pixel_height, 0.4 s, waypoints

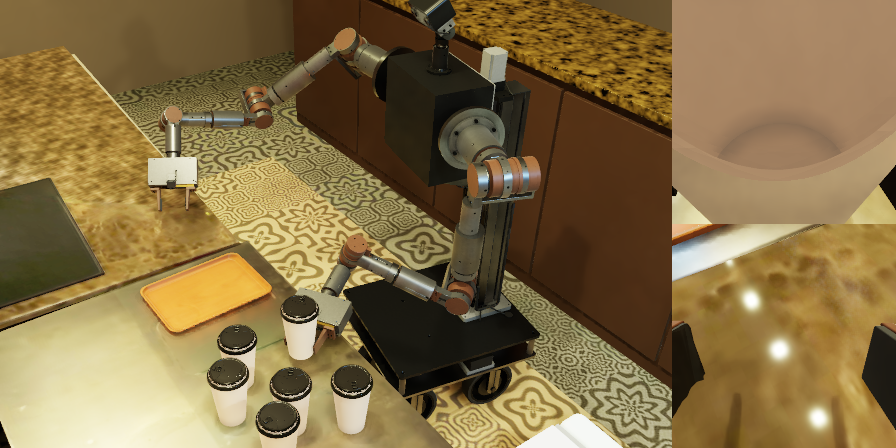R -484 1244 1911, 4 71 -70, -100 -1 -7, 72. L -82 1281 1364, -40 19 -90, -91 1 41, 68. Base. Camera 1338, 0 56 83, 100 0 0

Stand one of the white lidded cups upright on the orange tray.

R174206095500500500501 L251320062498539505498 B500500501
